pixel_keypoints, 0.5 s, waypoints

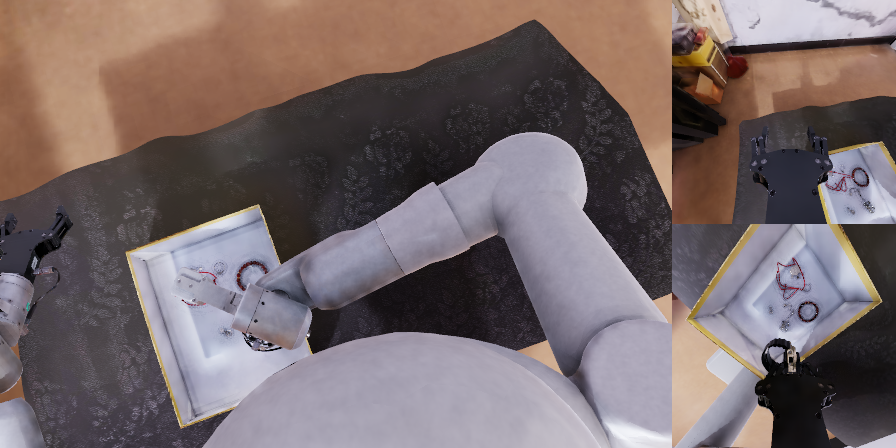R -116 149 1013, -15 13 98, 37 -91 18, 11. L -452 -7 946, -11 -67 73, 99 -16 1, 69. Camera 1194, 0 -18 -98

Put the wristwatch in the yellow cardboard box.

R416678529413682526415664524 L181580500
